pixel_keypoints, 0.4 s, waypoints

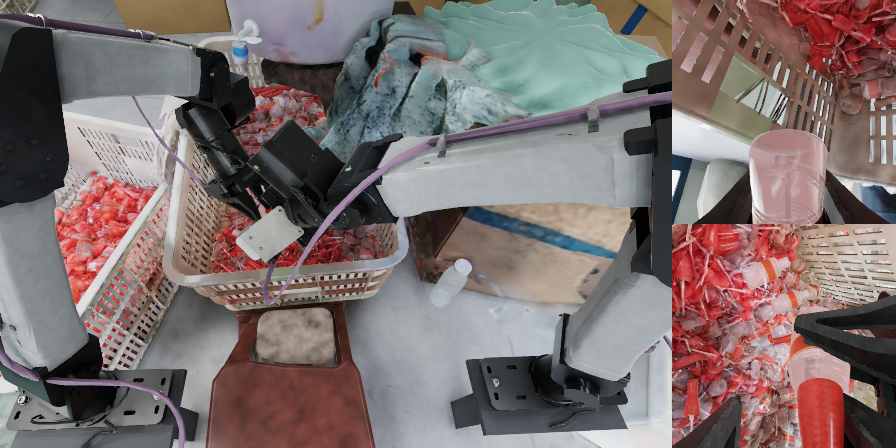R -85 -22 557, -44 2 90, -63 -72 -29, 47. L -122 -19 574, 43 78 46, 57 -63 53, 29. Camera 912, 3 -56 -82

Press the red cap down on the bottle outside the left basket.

R486453483460498472430450462 L389391501434478486426489513
